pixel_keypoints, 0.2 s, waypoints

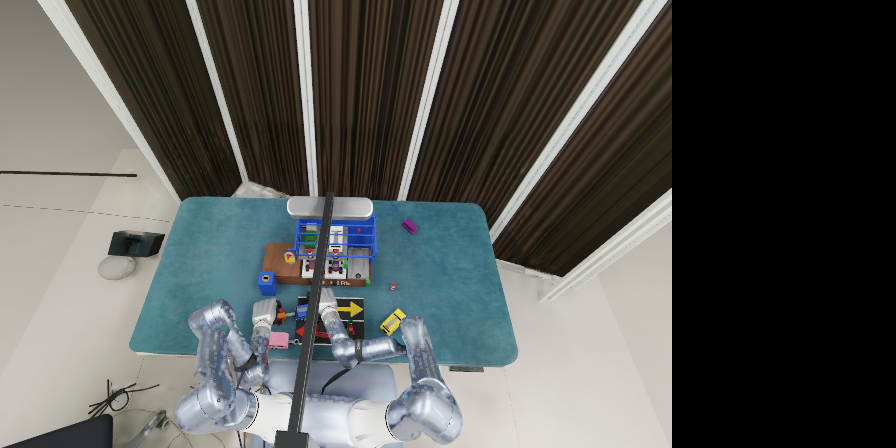R -96 313 1281, -70 52 50, -20 -81 56, 40, tips -23 94 112, -39 127 134, -34 77 77, -48 82 64, -65 80 58. L -198 340 1290, 49 41 77, -19 -81 55, 16, tips -6 102 111, 12 113 144, 13 82 72, 32 78 72, 49 80 66. Camera 1273, 0 -57 -82

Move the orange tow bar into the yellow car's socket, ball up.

R497606500475635504474617498t500500500i500500500 L419626490441634486442641493i500500500
